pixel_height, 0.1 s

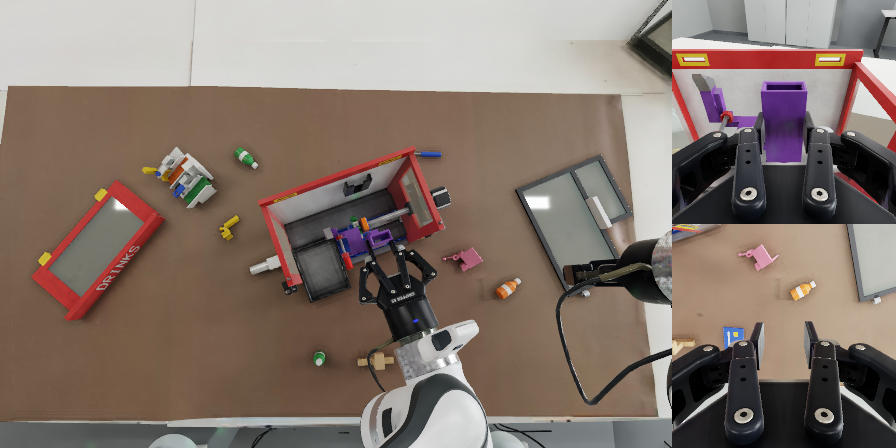R 380 551 7, 0 100 -1, 100 0 7, 36. L 89 641 59, -31 27 91, 94 -1 33, 36. Camera 890, 2 99 14, 100 -2 0

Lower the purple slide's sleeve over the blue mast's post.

L376242246501498501465
